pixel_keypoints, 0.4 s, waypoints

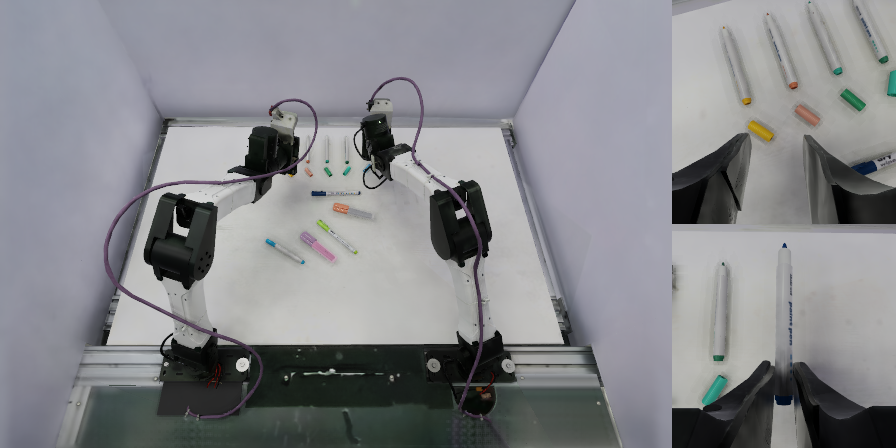R 105 -225 1115, -2 -47 88, 100 0 2, 11. L -130 -187 1064, 26 -51 82, 95 26 -15, 40. Camera 954, 1 -50 -87

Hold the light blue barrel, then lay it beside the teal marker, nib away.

R536393519528376519536376518 L414434485442413493418407492
